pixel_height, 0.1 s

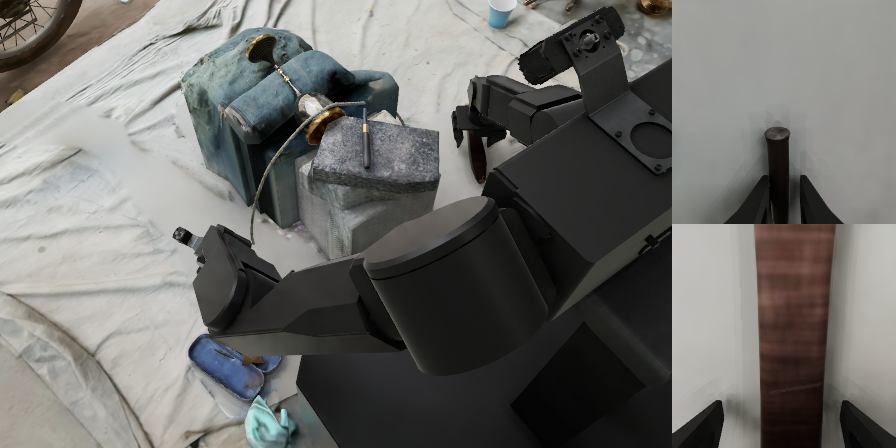R 314 1135 903, 1 100 1, 100 -1 1, 66. L -210 1136 585, -1 96 27, 46 -24 86, 17. Camera 1155, 0 86 52, 100 0 0

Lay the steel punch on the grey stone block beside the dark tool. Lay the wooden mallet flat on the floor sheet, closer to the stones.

R473142020500500500457 L231267018500500500483
